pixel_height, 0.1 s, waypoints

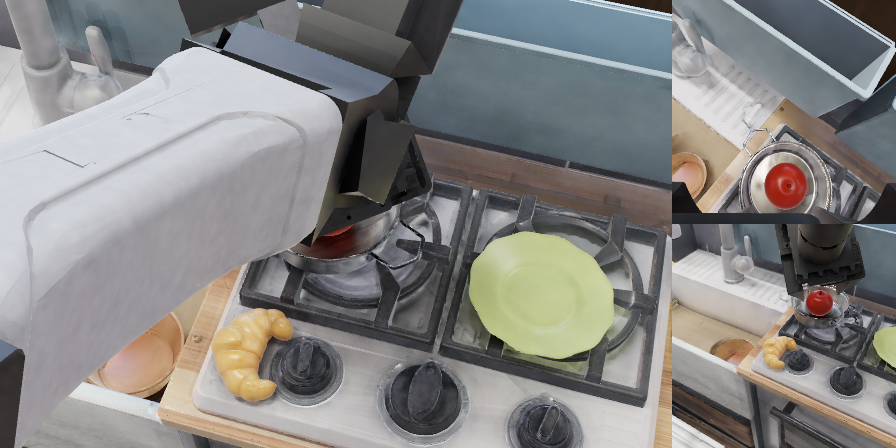R -4 513 364, -12 76 64, 93 -14 34, 53. Camera 595, 0 83 56, 100 0 0

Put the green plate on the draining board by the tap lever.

R390243102498481467499
